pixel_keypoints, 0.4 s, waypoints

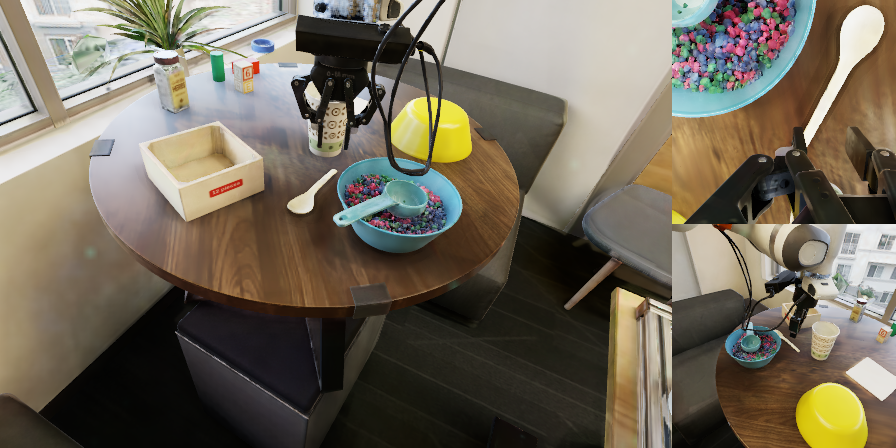R -4 -131 603, -10 82 56, -100 -8 -5, 36. Camera 387, 10 -73 -67

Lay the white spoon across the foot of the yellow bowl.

R499251506510379491472372496
